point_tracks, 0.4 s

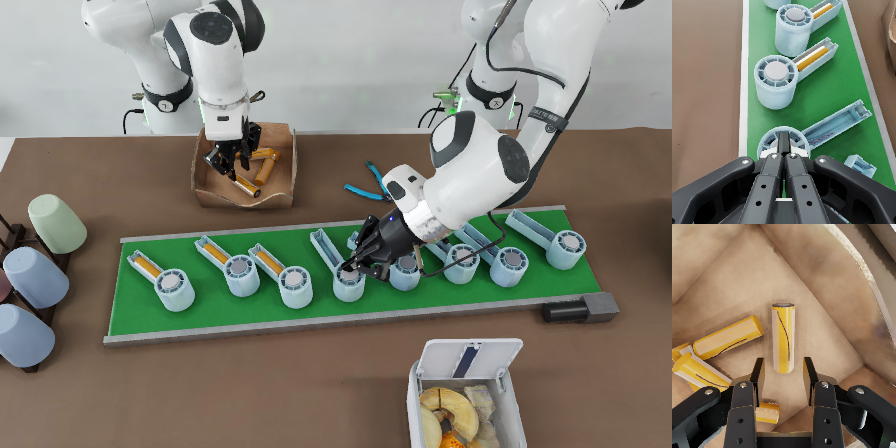R -210 -116 1109, -2 59 81, -65 61 -46, 37. L 24 74 905, -63 48 62, -4 -81 59, 0. Camera 880, 2 -59 -80
0: (230.6, 129.0, 1.012)
1: (248.0, 162.9, 1.122)
2: (228.5, 177.8, 1.096)
10: (397.7, 234.4, 0.831)
11: (349.5, 261.1, 0.911)
12: (350.1, 271.0, 0.899)

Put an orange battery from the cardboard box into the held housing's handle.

0: (232.3, 135.6, 1.026)
1: (249.1, 168.7, 1.136)
2: (229.8, 183.2, 1.109)
10: (397.0, 237.1, 0.838)
11: (349.3, 263.6, 0.918)
12: (349.9, 273.4, 0.906)
